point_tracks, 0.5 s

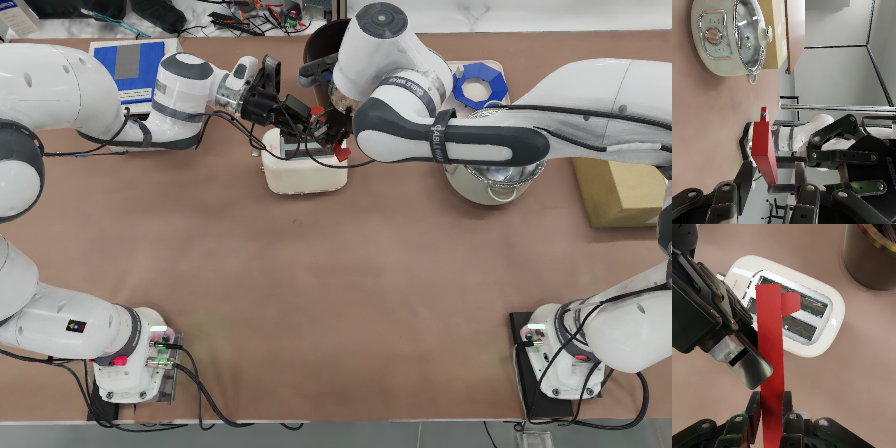R -2 -175 865, -19 29 94, 84 -45 30, 20. L -34 -202 873, 93 36 7, 18 -30 -94, 35. Camera 1061, -1 -35 -94
0: (346.8, 112.6, 0.753)
1: (327.4, 146.6, 0.859)
2: (342.8, 139.5, 0.871)
10: (269.0, 110.6, 0.865)
11: (322.6, 124.8, 0.847)
12: (318.8, 137.9, 0.899)

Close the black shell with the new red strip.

0: (346.8, 112.6, 0.752)
1: (331.3, 144.9, 0.862)
2: (339.1, 141.3, 0.868)
10: (269.1, 112.0, 0.866)
11: (321.5, 130.3, 0.866)
12: (320.1, 134.9, 0.885)
